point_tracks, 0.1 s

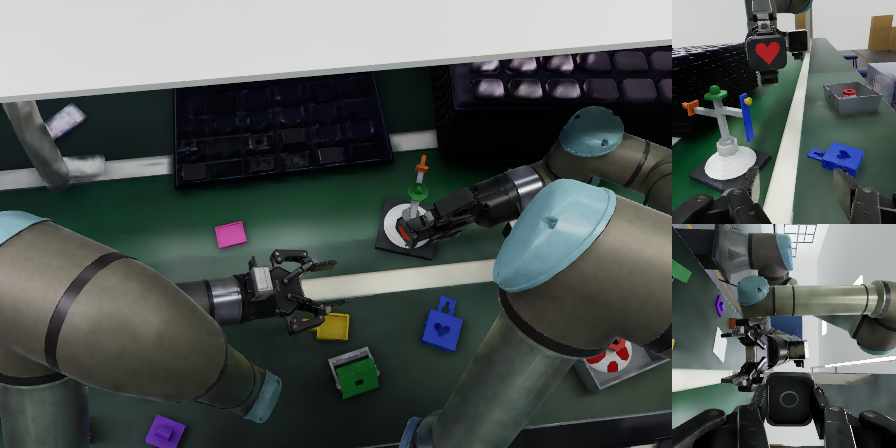R 124 11 885, -93 33 -16, 0 -43 -90, 39. L -3 102 936, 90 -9 43, 26 90 -36, 63. Camera 1024, 0 -43 -90
0: (480.3, 206.5, 0.904)
1: (411.1, 238.3, 0.911)
2: (415.8, 222.8, 0.858)
10: (266.5, 294.6, 0.884)
11: (340.6, 307.6, 0.921)
12: (327.8, 261.7, 0.950)

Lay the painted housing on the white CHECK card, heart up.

0: (480.3, 206.5, 0.904)
1: (411.6, 237.0, 0.907)
2: (415.5, 224.2, 0.863)
10: (285.4, 292.8, 0.869)
11: (363.3, 293.2, 0.898)
12: (343.4, 248.8, 0.927)
